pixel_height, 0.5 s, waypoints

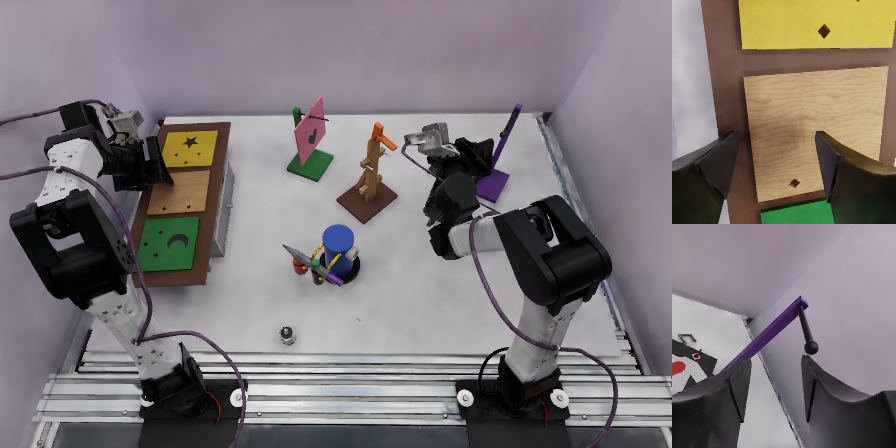R 283 614 592, 41 -22 88, 56 -71 -44, 42. L -433 702 577, 16 80 57, 98 -22 4, 64. Camera 827, -2 84 54, 100 3 0

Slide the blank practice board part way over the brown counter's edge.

R478144214500500500501 L155182129500500500499
